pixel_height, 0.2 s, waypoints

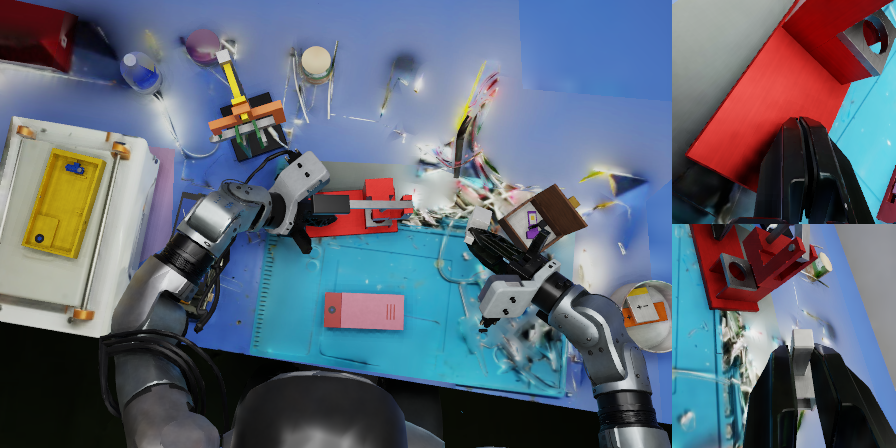R 185 754 87, -68 39 62, 24 -68 69, 10. L -4 854 128, 71 70 2, 49 -48 -73, 0. Camera 873, 1 99 14, 100 -1 0

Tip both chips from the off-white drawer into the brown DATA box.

R462245113499492487490 L330218017499500501500
